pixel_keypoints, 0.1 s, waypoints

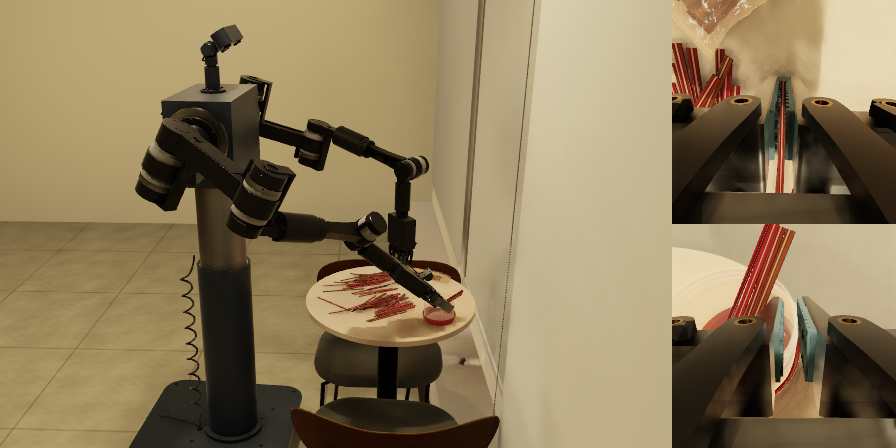R 299 222 1818, 74 53 42, 28 33 -90, 9. L 199 170 2091, 0 94 34, 48 29 -83, 3. Camera 891, 0 -94 -34

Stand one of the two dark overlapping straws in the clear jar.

R579589500607620498611625502 L565528500564582502562580498
